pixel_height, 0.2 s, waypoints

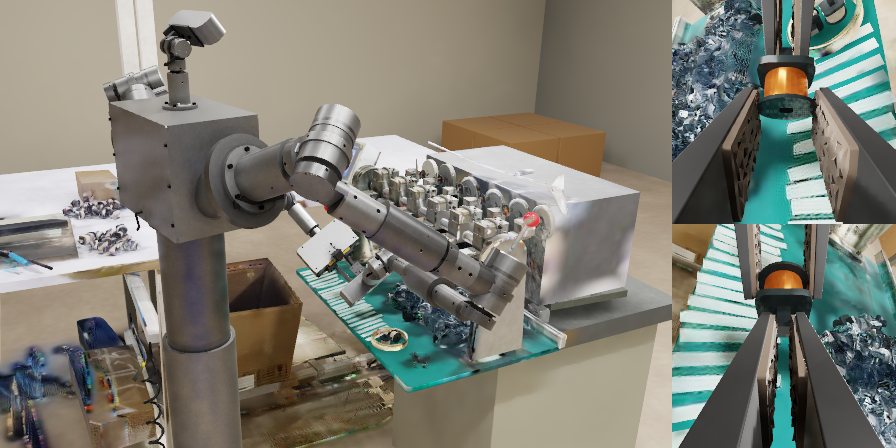R 75 737 1556, -4 54 84, 76 -53 37, 5. L 56 739 1597, 65 60 -47, -76 53 -38, 24. Camera 843, 0 34 94, 100 0 0

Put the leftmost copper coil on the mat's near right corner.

R365286106500500500495 L357280104500500500513
